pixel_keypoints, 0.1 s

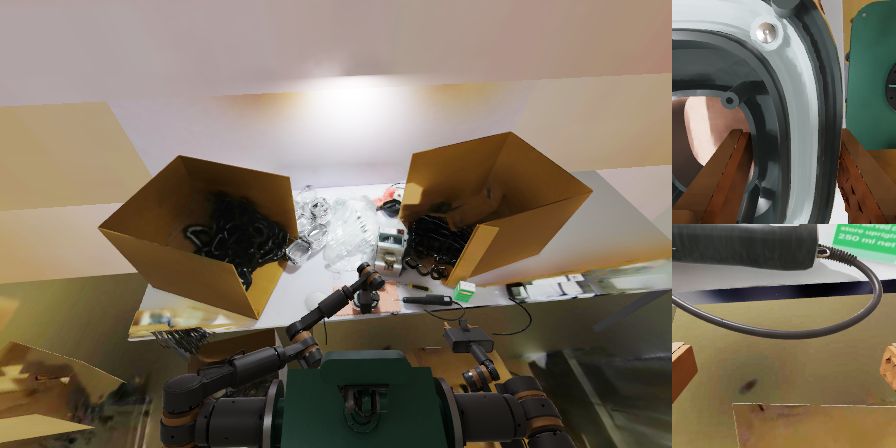R 482 405 1177, -1 -18 98, 100 -1 0, 72. L 126 340 1241, 10 66 74, -3 75 -66, 29. Camera 1204, -1 -66 -75

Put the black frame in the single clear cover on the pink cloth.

R633676500 L528600504529631500528610507
